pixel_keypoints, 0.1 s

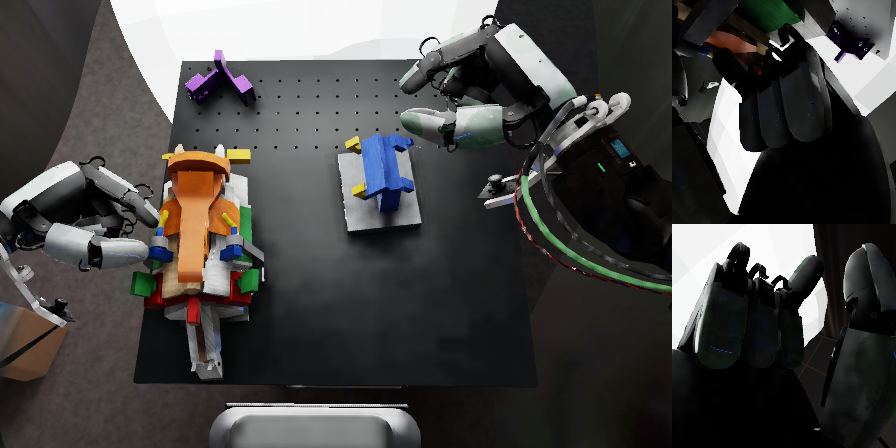R 74 -123 548, -99 -4 -13, 0 94 -33, 19, tips 40 94 67, 43 52 75, 23 76 1, 39 72 -12, 53 71 -25. L -215 11 617, 97 -1 -25, 16 -75 64, 24, tips 33 -98 75, 36 -51 82, 15 -76 10, 30 -76 -4, 44 -76 -15. Camera 700, -3 -39 -92

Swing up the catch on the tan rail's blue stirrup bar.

R687330500573289502575347498t500499500i500501500 L215509500313483501295534495t500500500i500499500
